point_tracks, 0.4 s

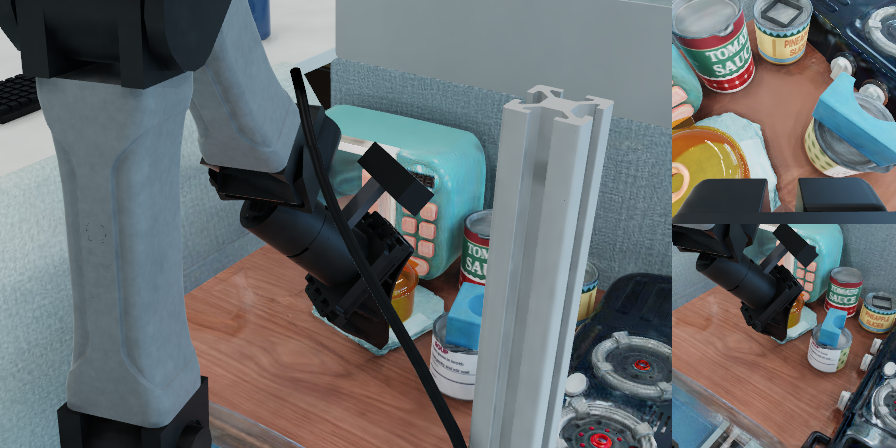R 39 111 808, 67 51 54, 34 43 -84, 0. Camera 511, 0 -88 -48
0: (289.3, 279.2, 0.744)
1: (372.3, 333.0, 0.817)
2: (380.2, 344.2, 0.800)

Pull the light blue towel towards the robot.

0: (292.1, 290.6, 0.754)
1: (370.8, 340.1, 0.831)
2: (379.2, 351.5, 0.814)
